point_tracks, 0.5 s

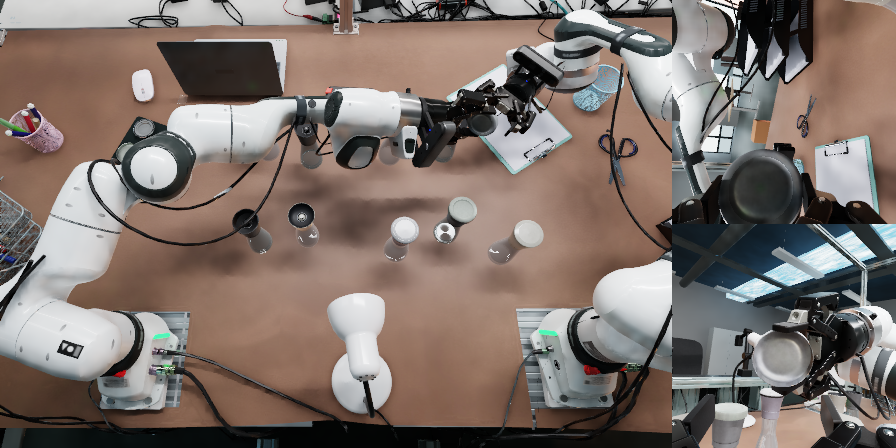R 356 -236 920, -63 62 -47, -75 -65 15, 89. L 323 -225 878, 95 -1 31, -26 50 82, 65. Camera 1044, -2 -32 -95
0: (512.8, 97.0, 0.976)
1: (509.7, 136.3, 0.912)
2: (471.8, 107.2, 0.928)
10: (435.4, 117.6, 0.841)
11: (472.8, 134.9, 0.913)
12: (494.7, 107.2, 0.843)

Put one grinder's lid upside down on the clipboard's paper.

0: (513.0, 95.2, 0.960)
1: (511.8, 133.3, 0.891)
2: (473.1, 103.5, 0.905)
10: (434.7, 121.8, 0.842)
11: (477.7, 133.2, 0.895)
12: (489.4, 119.4, 0.857)
